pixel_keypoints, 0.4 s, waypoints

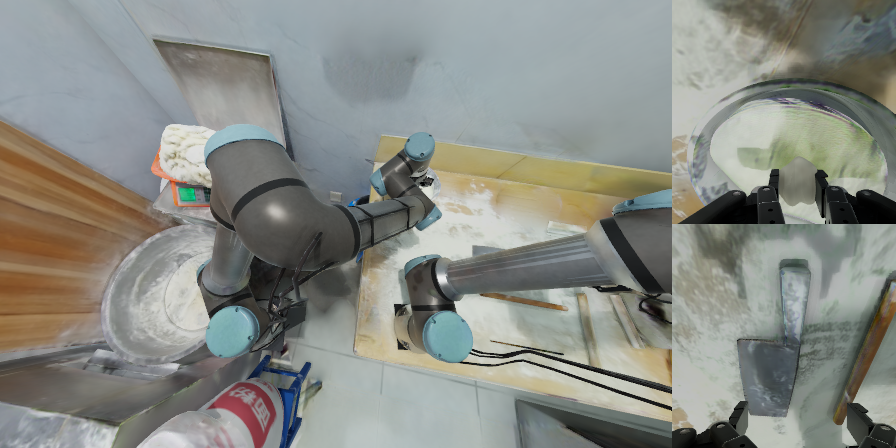R 773 149 630, -58 25 78, -14 91 -39, 87. L 324 -172 788, 33 11 94, -83 -44 34, 33. Camera 754, 0 -39 -92

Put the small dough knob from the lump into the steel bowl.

R793562500724541503735593497 L579423501569434506586444496
